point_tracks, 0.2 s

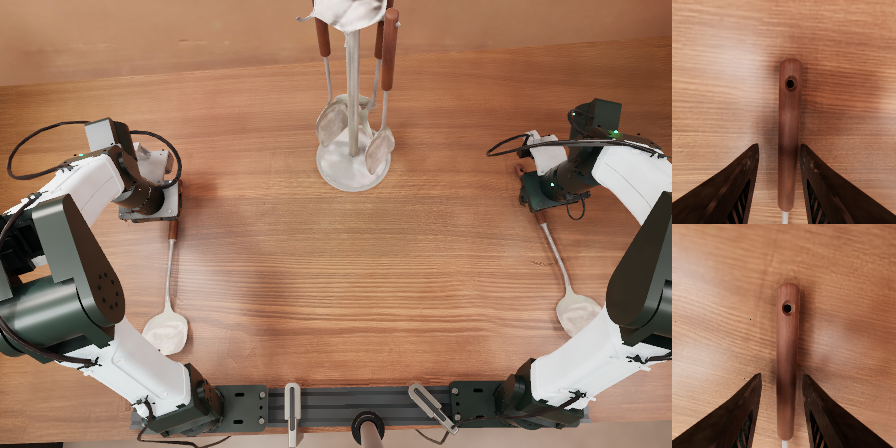R 371 -50 812, 0 18 98, 98 -22 4, 38. L -321 -27 829, 3 18 98, 100 -6 -2, 37. Camera 786, -4 -33 -94
0: (567.0, 180.1, 0.694)
1: (518.5, 201.0, 0.811)
2: (547.8, 194.4, 0.813)
10: (139.3, 194.9, 0.711)
11: (183.6, 209.2, 0.828)
12: (154.2, 210.9, 0.829)

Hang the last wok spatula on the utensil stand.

0: (567.5, 180.1, 0.694)
1: (519.0, 201.0, 0.811)
2: (548.5, 194.4, 0.813)
10: (140.3, 195.5, 0.711)
11: (184.9, 209.8, 0.829)
12: (155.2, 211.6, 0.830)
